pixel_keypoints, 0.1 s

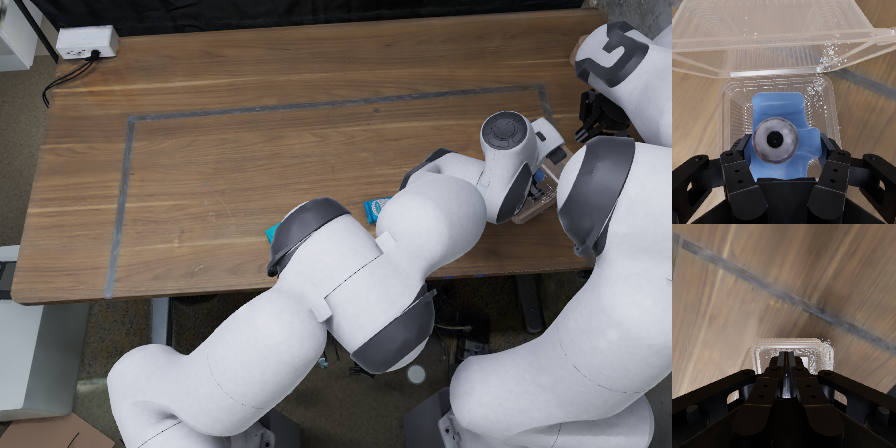R 506 -183 1065, -14 34 93, 49 84 -23, 1. L 398 -91 1121, 40 17 90, 49 79 -37, 56. Camera 1085, -2 -40 -91

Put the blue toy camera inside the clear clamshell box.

R785318500745362499749371500 L678420521688449527677431513
